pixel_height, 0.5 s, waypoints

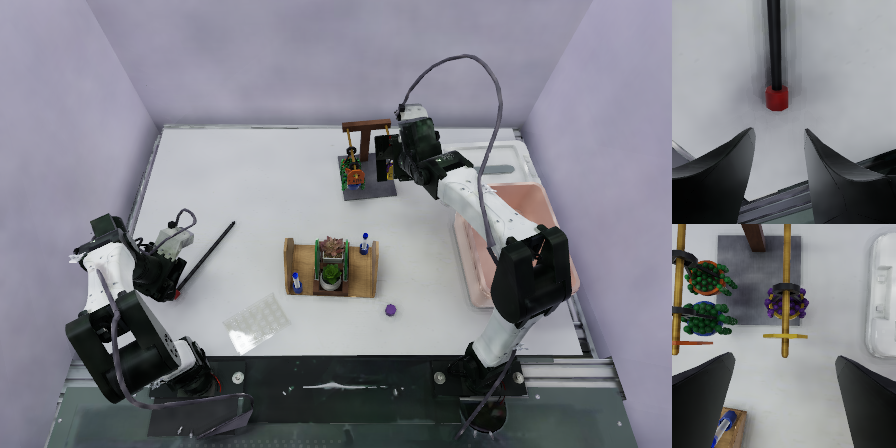R 155 762 620, -9 64 76, 99 0 12, 87. L -395 887 360, 16 95 27, 87 -1 -49, 44. Camera 948, 0 86 52, 100 0 0

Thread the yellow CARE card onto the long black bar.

R401167186500500500501 L169290034503501501501
